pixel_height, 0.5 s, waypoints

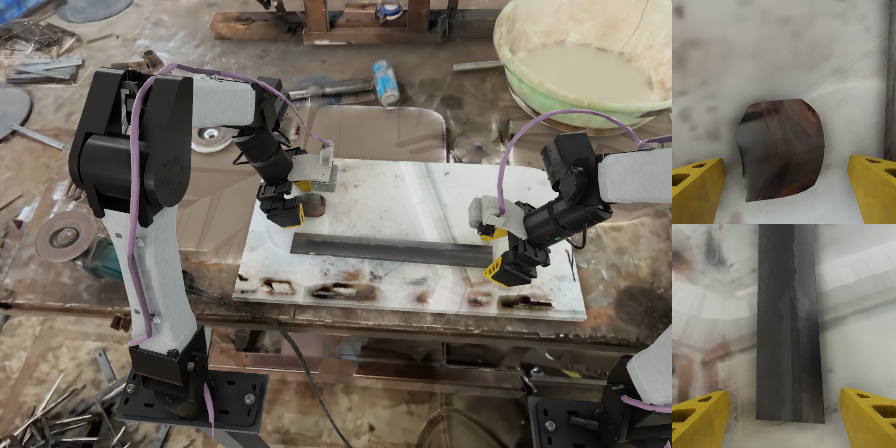R 205 669 401, -59 81 7, 12 0 99, 65. L -107 671 523, 34 94 -6, -12 -1 -99, 73. Camera 703, -5 82 58, 100 7 0

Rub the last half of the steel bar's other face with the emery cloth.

R536217133502500503501 L264162133503500500501
